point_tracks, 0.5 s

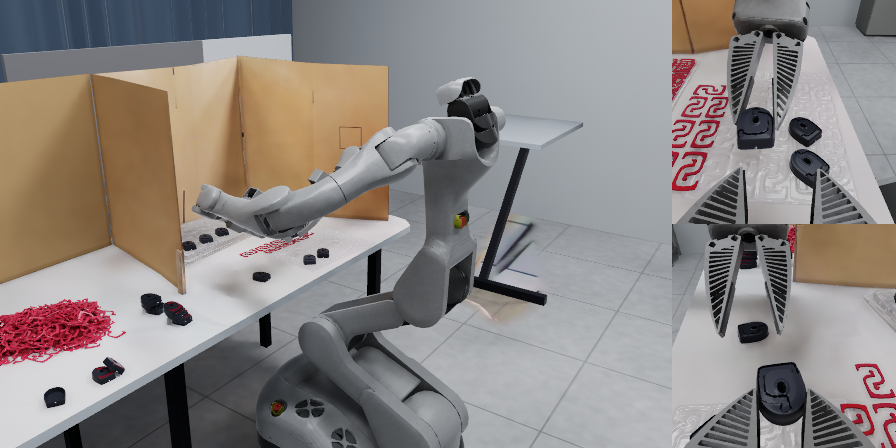R -130 22 2058, -57 74 -36, -72 -25 65, 37. L -171 42 1966, 52 31 80, 78 22 -59, 55. Base. Camera 818, 0 -94 -34
0: (317.8, 204.3, 2.101)
1: (302.4, 233.0, 2.040)
2: (290.7, 228.6, 2.077)
10: (257.9, 225.5, 1.870)
11: (290.2, 240.1, 1.944)
12: (273.0, 234.6, 1.988)
base: (0.000, 0.000, 0.000)

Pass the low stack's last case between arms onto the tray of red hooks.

0: (316.7, 199.0, 2.191)
1: (292.6, 223.3, 2.158)
2: (288.0, 218.4, 2.204)
10: (255.0, 224.7, 1.858)
11: (287.7, 239.6, 1.931)
12: (270.3, 234.0, 1.976)
base: (0.000, 0.000, -0.001)
